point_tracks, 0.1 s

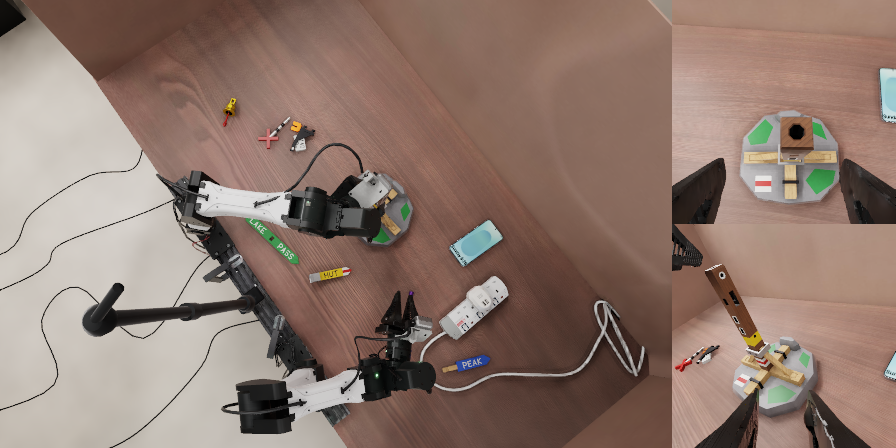R 158 175 1170, 14 -93 33, 92 25 30, 24. L 80 -66 1131, 52 -36 78, 65 75 -9, 66. Camera 1406, 0 -15 -99
0: (397.9, 350.2, 1.131)
1: (394.9, 296.4, 1.163)
2: (411.4, 300.2, 1.177)
10: (344.6, 212.7, 1.038)
11: (383.7, 209.0, 1.127)
12: (358.7, 180.6, 1.135)

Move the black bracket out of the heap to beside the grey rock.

0: (397.9, 350.1, 1.130)
1: (394.9, 296.3, 1.163)
2: (411.4, 300.1, 1.177)
10: (336.7, 198.7, 1.017)
11: (377.4, 194.7, 1.106)
12: (350.6, 166.6, 1.114)
